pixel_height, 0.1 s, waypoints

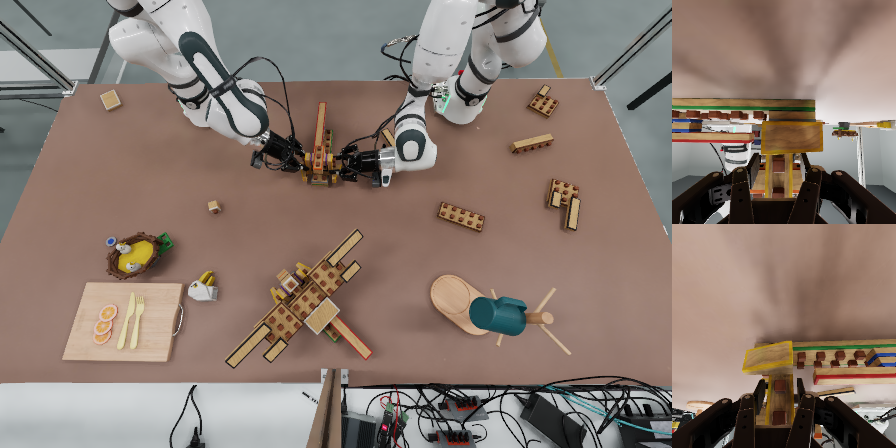R -122 856 547, 71 71 -6, 8 0 100, 43. L -29 859 540, -97 24 6, -6 2 -100, 54. Camera 939, -2 94 34, 100 2 0

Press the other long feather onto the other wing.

R302161099500500500499 L338164088499500500501
